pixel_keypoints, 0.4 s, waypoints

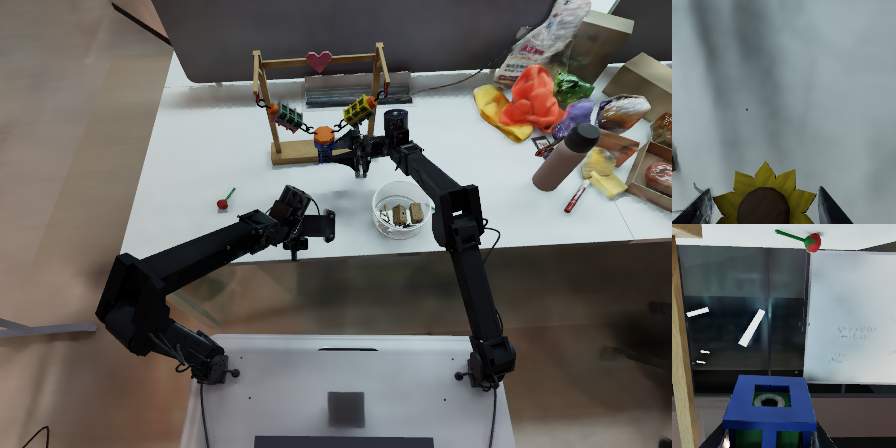R -12 -191 939, -99 13 4, 9 86 -50, 38. L -90 -5 890, 15 -9 99, 2 100 8, 50. Camera 865, -1 -48 -87

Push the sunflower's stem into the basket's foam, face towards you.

R540385500496390490495399510 L447501511474494498475459476
